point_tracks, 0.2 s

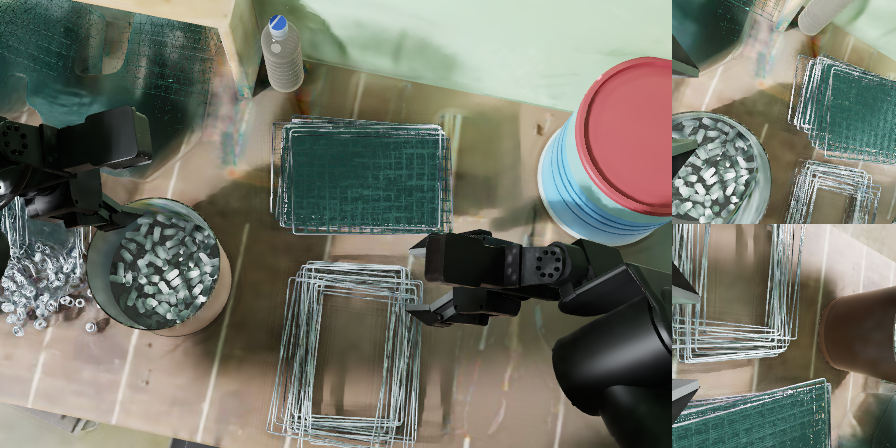R 96 64 964, -63 9 77, 8 -98 18, 57. L -223 -37 903, 38 10 92, 16 97 -17, 47. Camera 1058, 0 -20 -98
0: (504.6, 276.0, 0.871)
1: (419.5, 315.2, 0.957)
2: (423.4, 247.1, 0.971)
10: (45.3, 171.5, 0.792)
11: (127.8, 220.1, 0.897)
12: (120.3, 158.8, 0.908)

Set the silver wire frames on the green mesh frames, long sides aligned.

0: (489.8, 275.4, 0.881)
1: (405.4, 317.3, 0.964)
2: (408.8, 249.4, 0.980)
10: (29.9, 180.3, 0.796)
11: (113.5, 230.4, 0.900)
12: (105.0, 168.7, 0.913)
